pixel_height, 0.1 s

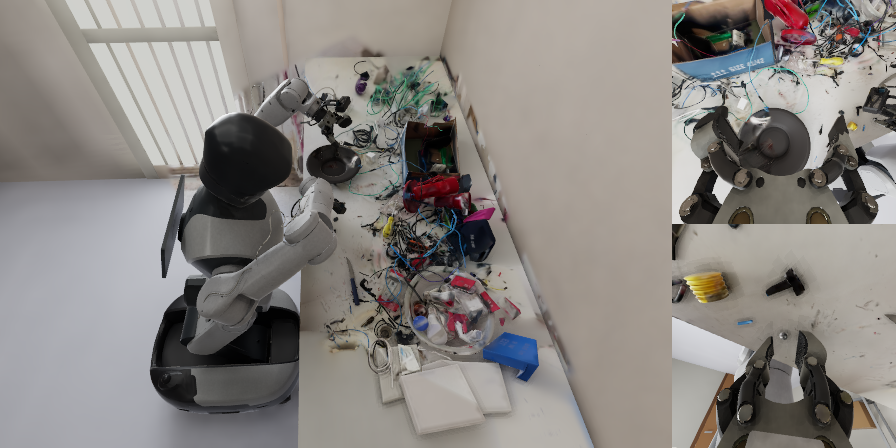R -64 1160 822, 1 100 1, 64 0 -77, 30. L 34 943 1140, 76 59 -27, -35 2 -94, 121. Camera 1184, 0 80 61, 100 0 0

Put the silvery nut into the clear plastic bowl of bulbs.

R319238016500500501499
